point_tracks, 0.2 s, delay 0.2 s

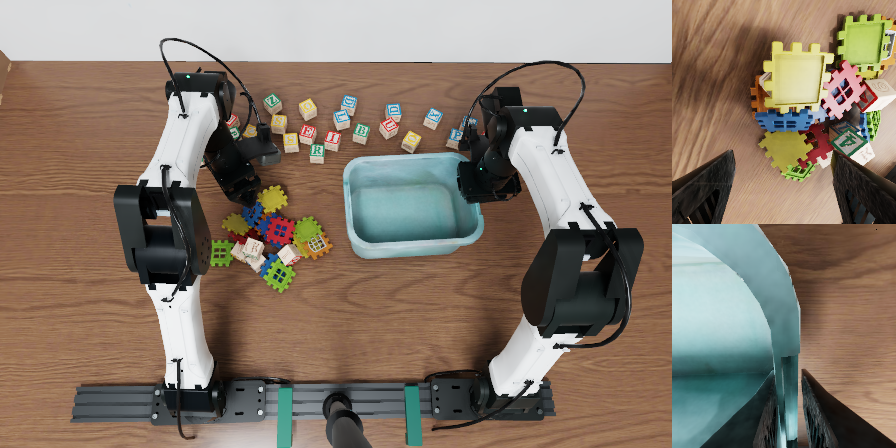R 266 -50 865, -2 36 93, 100 -6 5, 18. L -183 -63 880, 15 56 81, 53 65 -55, 69. Camera 893, 2 -35 -94
0: (496.3, 168.1, 0.753)
1: (464.5, 198.4, 0.864)
2: (484.0, 197.3, 0.866)
10: (220.5, 149.0, 0.782)
11: (252.4, 205.9, 0.856)
12: (233.6, 178.2, 0.904)

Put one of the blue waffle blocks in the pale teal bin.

0: (496.2, 168.0, 0.753)
1: (467.4, 198.1, 0.864)
2: (480.5, 197.4, 0.865)
10: (229.1, 167.1, 0.820)
11: (258.6, 220.9, 0.891)
12: (239.9, 194.3, 0.941)
